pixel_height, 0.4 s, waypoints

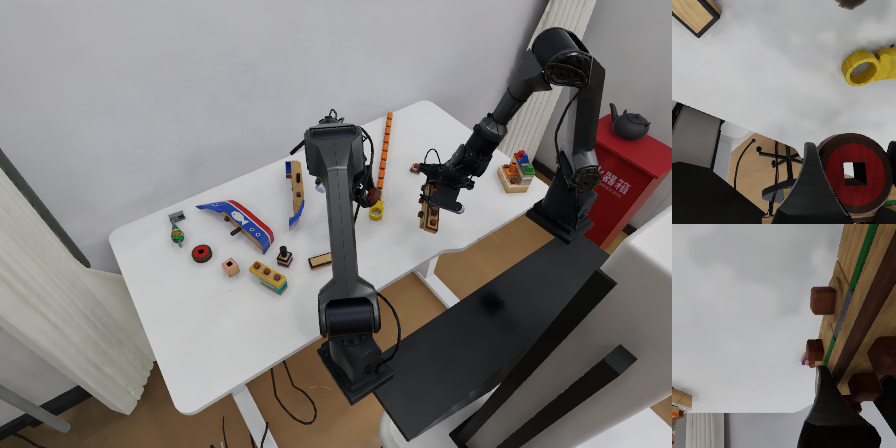R 260 786 798, -12 84 53, -95 -26 20, 31. L 79 793 760, 46 89 -7, 25 -6 97, 51. Camera 932, 0 77 64, 100 0 0

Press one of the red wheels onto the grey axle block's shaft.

R436184146500500500469 L397186164486494472459
